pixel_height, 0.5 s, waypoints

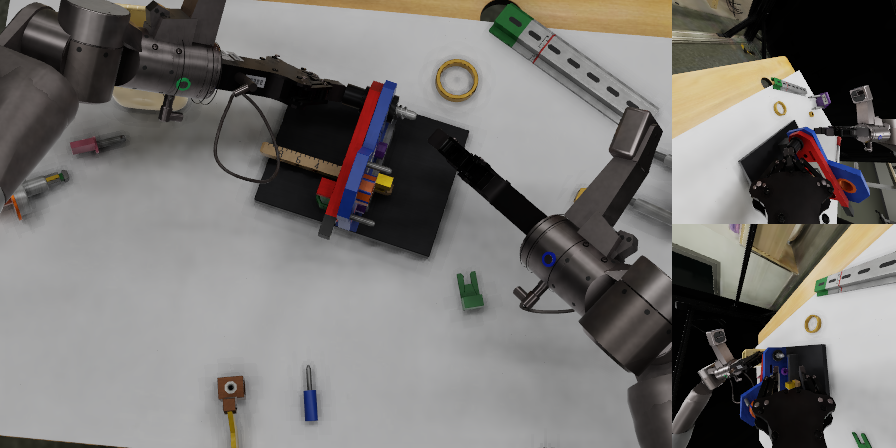R 114 993 280, -56 46 69, 49 86 -18, 37. L 0 1008 348, 87 50 1, 42 -71 -57, 0. Camera 1087, 0 98 20, 100 0 0

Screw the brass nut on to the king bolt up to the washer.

R478170094538468453501 L336091079500500500500
